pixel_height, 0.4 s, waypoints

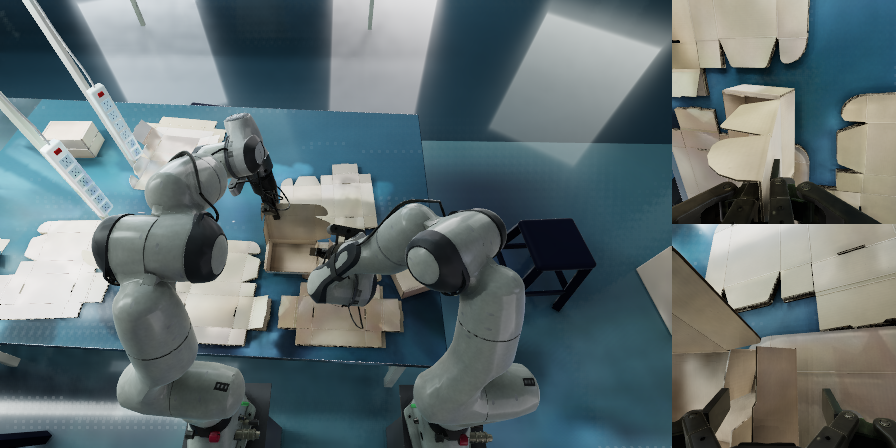R -19 1107 626, -31 82 48, 94 34 3, 86. L -185 971 695, 21 95 -23, 5 23 97, 3. Camera 1170, 1 83 56, 100 -1 0

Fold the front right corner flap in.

R325254059500501502501 L277216200500500500498
